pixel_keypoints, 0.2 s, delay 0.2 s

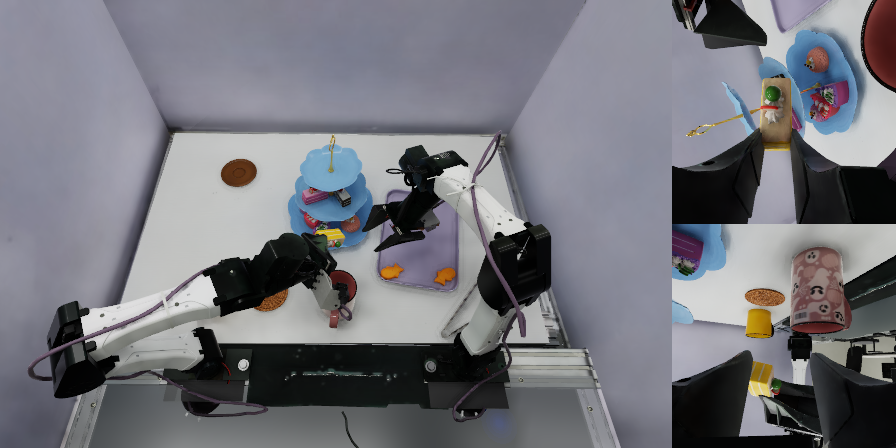R 91 34 868, -49 60 63, 42 80 -43, 54. L -31 42 810, 64 -21 73, -36 76 54, 24. Camera 933, 2 -52 -86

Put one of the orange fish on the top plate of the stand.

R598511531584524563598564557 L443565557479533540476521564
